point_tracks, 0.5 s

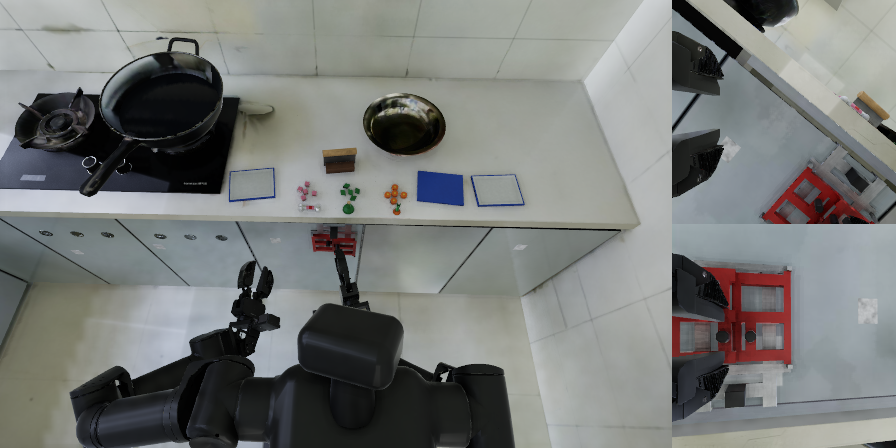R 7 101 1216, -25 -86 45, 0 -47 -88, 32. L -237 133 1141, 12 -85 51, 63 46 62, 36. Camera 961, 0 -47 -88
0: (347.8, 288.8, 1.162)
1: (338.2, 257.8, 1.239)
2: (338.3, 251.5, 1.193)
10: (249.9, 304.5, 1.080)
11: (266.0, 270.6, 1.159)
12: (252.1, 263.5, 1.124)

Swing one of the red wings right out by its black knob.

0: (347.2, 283.8, 1.169)
1: (337.6, 253.0, 1.244)
2: (337.6, 247.3, 1.202)
10: (249.9, 304.5, 1.080)
11: (265.9, 270.6, 1.159)
12: (252.2, 263.6, 1.124)
